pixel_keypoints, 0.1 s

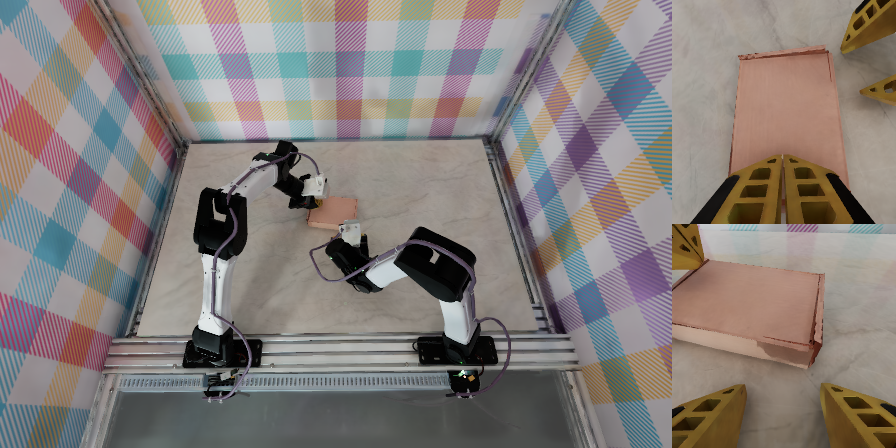R 36 43 1058, -8 -49 87, 99 -11 3, 52. L -54 -64 1068, 65 39 65, -14 91 -40, 0. Camera 963, -1 -50 -86

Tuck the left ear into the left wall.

R516551509502519508522516508 L459445507485474508486466508
